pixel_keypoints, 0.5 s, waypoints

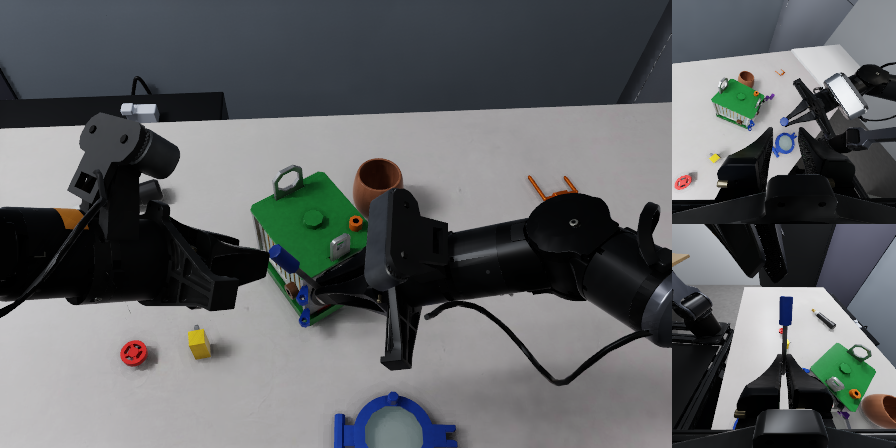R -4 61 551, -86 21 47, 10 -83 55, 5. L -80 26 472, 68 3 73, 71 24 -66, 33. Camera 719, 0 -59 -81

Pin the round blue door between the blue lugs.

R617556496495603497497575492 L258559504420568507386544500
